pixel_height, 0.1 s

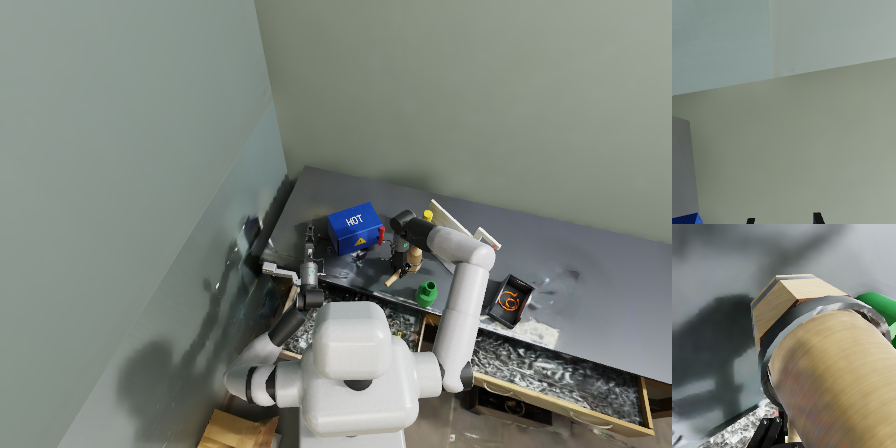R 218 1244 603, 1 95 -31, 64 -25 -72, 21. L -115 1040 680, -2 -8 100, 16 -98 -8, 57. Camera 1340, -2 83 56, 100 2 0

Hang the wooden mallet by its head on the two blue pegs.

R398273096500502502479 L309229301500500500501
